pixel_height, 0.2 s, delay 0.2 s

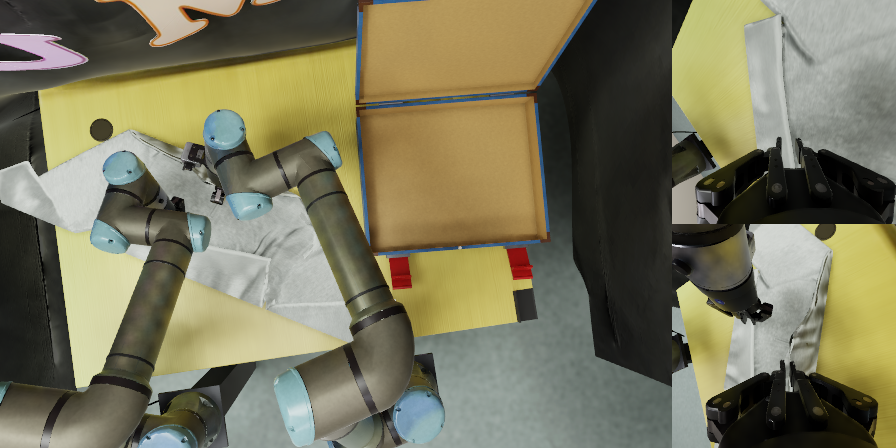R -261 1229 130, -20 95 -23, 22 28 93, 9. L -397 1323 23, 10 91 -41, 36 35 87, 24. Camera 1379, 0 100 4, 100 0 0

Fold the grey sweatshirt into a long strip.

R223197140512501500491 L145226098527506495508
